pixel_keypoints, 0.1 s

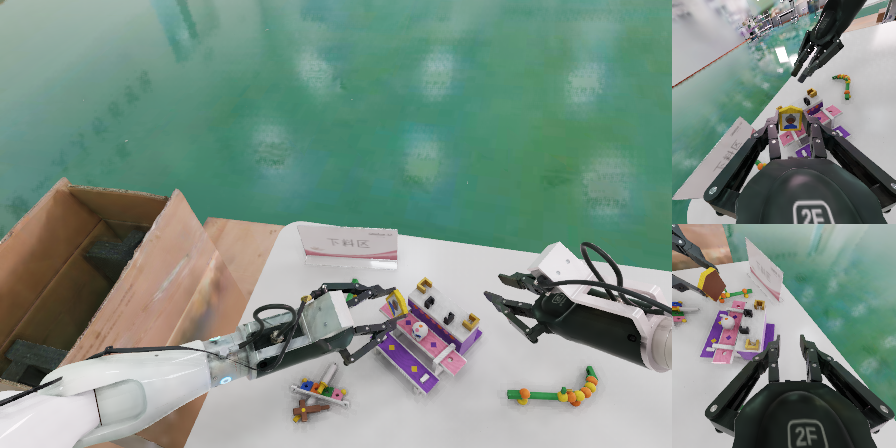R 264 105 651, -38 -8 92, 71 -67 24, 34. L 90 126 627, 88 -17 45, 35 86 -36, 39. Camera 719, -12 -64 -76

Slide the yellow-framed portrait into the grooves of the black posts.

R729627500651615499673577501 L513669475585631481569601477
